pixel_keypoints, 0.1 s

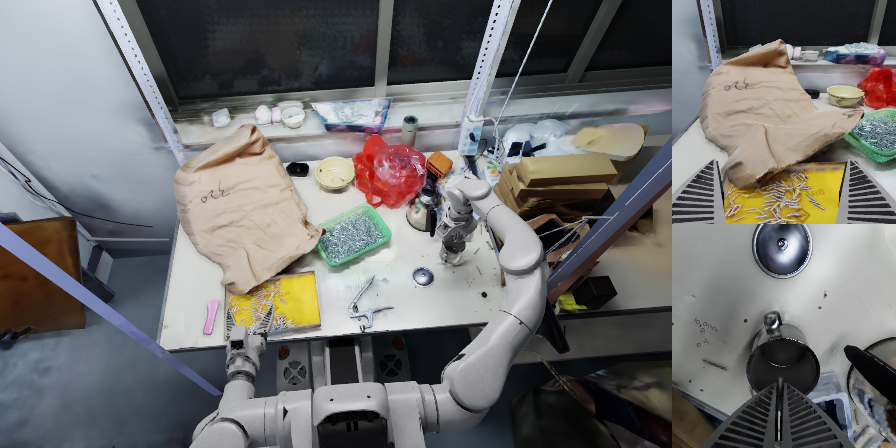R 434 49 1466, 21 42 88, -63 -63 45, 3. L -255 257 1234, -7 -55 83, 100 -8 3, 119. Camera 1378, -3 -56 -83

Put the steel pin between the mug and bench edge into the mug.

R622500505621523507618519503
